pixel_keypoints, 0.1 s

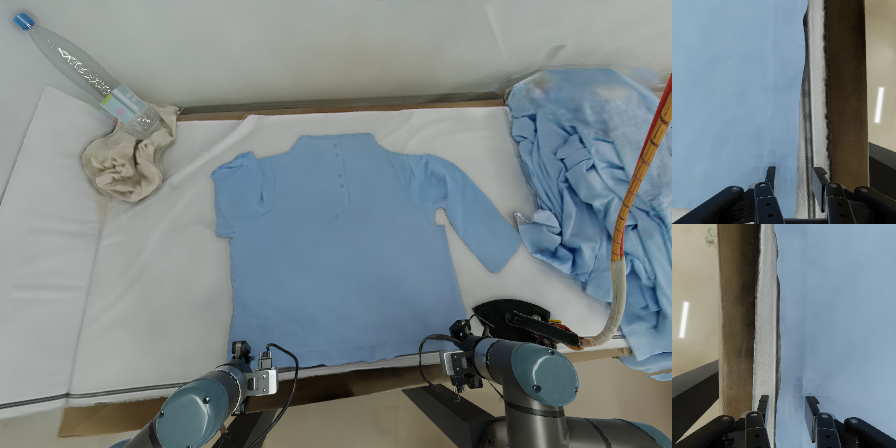R 283 302 699, -5 29 96, -8 -95 29, 38. L -202 335 662, -5 29 96, 8 96 -29, 38. Camera 782, 5 -29 -96

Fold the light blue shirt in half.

R640694506618705504612662506 L398733507413738504413693507
